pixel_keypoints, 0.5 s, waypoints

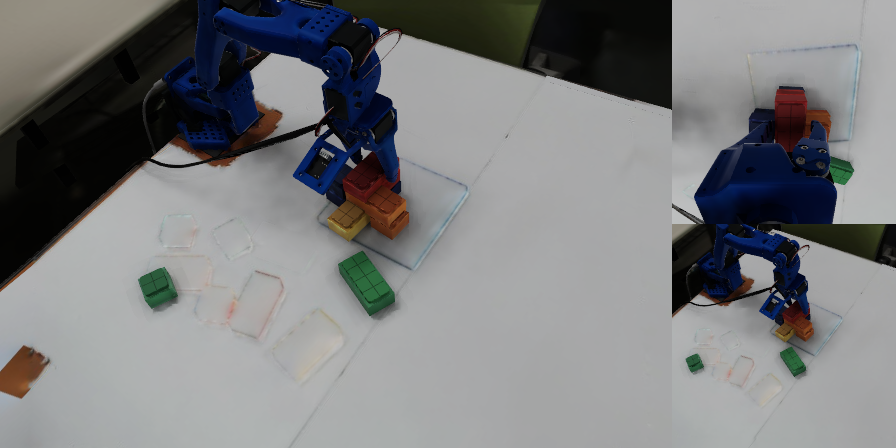R 37 -70 640, 11 58 81, 76 47 -44, 40. Camera 536, -11 -59 -80

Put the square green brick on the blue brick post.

R480296431474420436530443432
